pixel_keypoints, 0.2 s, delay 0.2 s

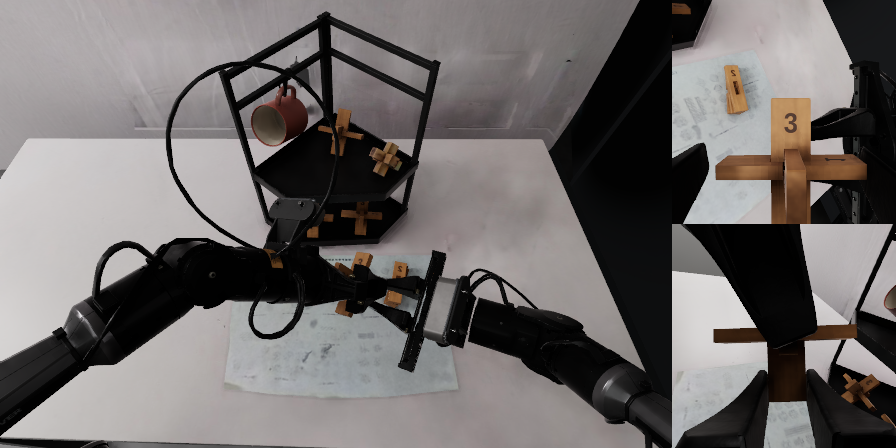R 55 99 534, -90 -23 38, 35 -89 29, 24. L 18 76 517, 69 13 72, 71 7 -70, 99. Camera 715, -1 -57 -82

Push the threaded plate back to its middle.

R624644500536620503543588496 L442566472548595471479572480
